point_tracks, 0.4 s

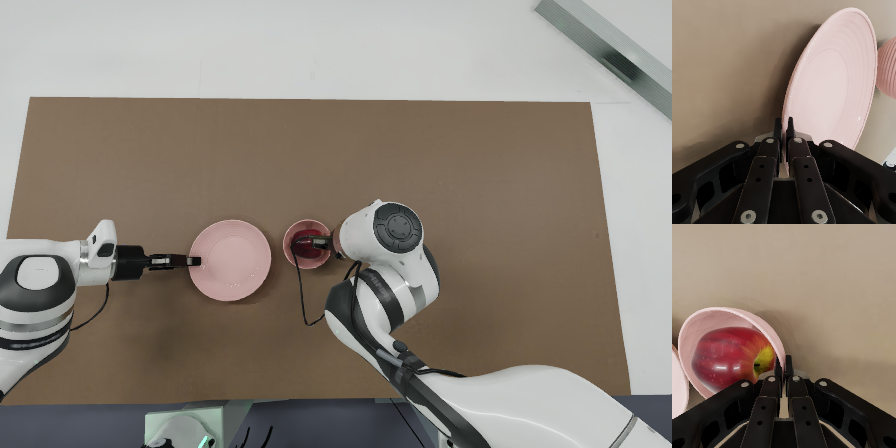R -12 54 707, -28 13 95, 96 11 27, 5. L -347 93 709, 69 8 72, 72 -15 -67, 6. Camera 759, 2 -16 -99
0: (346.4, 242.4, 0.593)
1: (326.1, 245.4, 0.704)
2: (336.0, 246.4, 0.711)
10: (137.3, 262.7, 0.623)
11: (197.1, 261.4, 0.701)
12: (193.0, 262.1, 0.718)

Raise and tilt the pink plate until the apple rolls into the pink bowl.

0: (346.3, 242.5, 0.597)
1: (327.1, 245.6, 0.709)
2: (335.0, 246.4, 0.714)
10: (141.4, 258.0, 0.645)
11: (199.4, 256.3, 0.719)
12: (196.7, 256.9, 0.734)
